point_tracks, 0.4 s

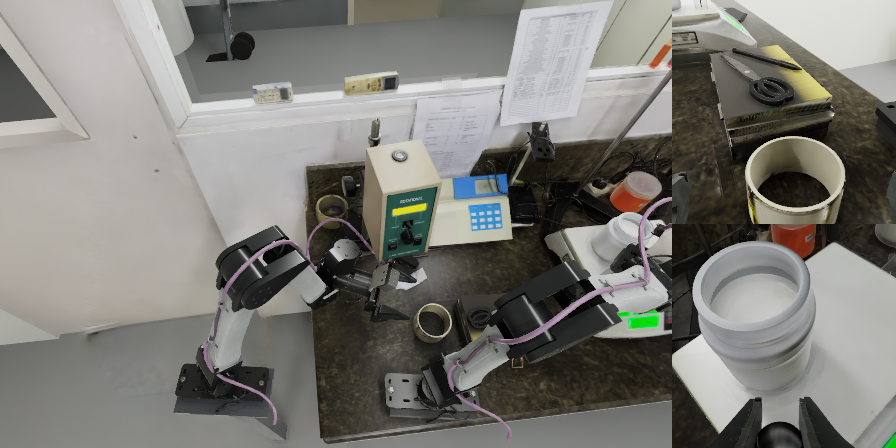R 647 69 801, 48 -26 84, 81 51 -30, 16. L 166 171 865, 95 30 -4, -28 79 -55, 89. Camera 927, -1 -57 -82
0: (651.3, 277.4, 0.700)
1: (629.3, 251.8, 0.807)
2: (647.1, 260.8, 0.796)
10: (358.0, 281.8, 0.871)
11: (403.4, 319.7, 0.835)
12: (411.4, 277.4, 0.895)

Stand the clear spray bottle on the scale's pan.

0: (649.2, 279.0, 0.710)
1: (633.1, 251.7, 0.811)
2: (643.8, 256.4, 0.804)
10: (358.1, 281.7, 0.870)
11: (403.5, 319.7, 0.835)
12: (411.5, 277.1, 0.895)
